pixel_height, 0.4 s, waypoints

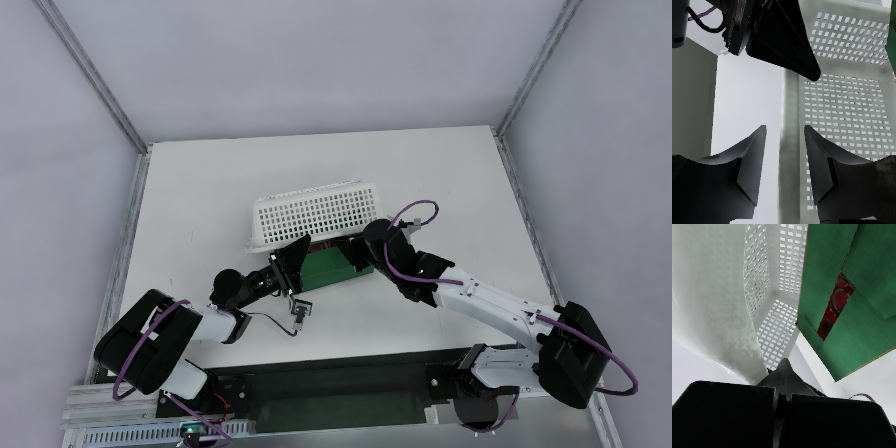R 6 774 382, -46 56 69, 16 82 -55, 0. L -61 747 362, 89 -14 42, -6 90 44, 42. Camera 959, 0 88 48, 100 0 0

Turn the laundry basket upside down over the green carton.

R338239185500500500500 L308241210500498500508
